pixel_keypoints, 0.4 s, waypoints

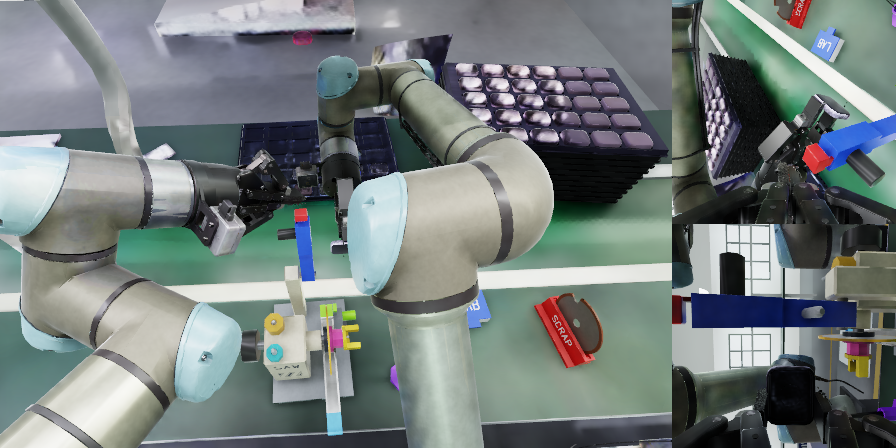R 22 31 615, 8 86 -50, 0 51 86, 39. L -65 -41 525, 66 -4 75, -45 78 43, 2. Camera 770, 0 -56 -83

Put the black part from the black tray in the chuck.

R495446493500502474500514413 L384456500455466499459452502
